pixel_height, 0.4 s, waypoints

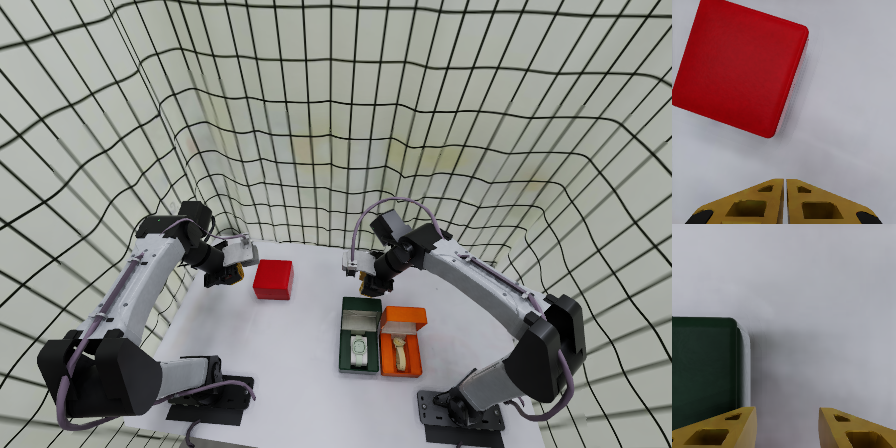R 86 625 347, -46 89 6, 6 -3 100, 26. L -238 610 359, 39 91 16, 29 5 -96, 0. Camera 793, 2 75 66, 100 -2 0

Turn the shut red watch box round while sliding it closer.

R345276158499498513482 L236268172502517497500
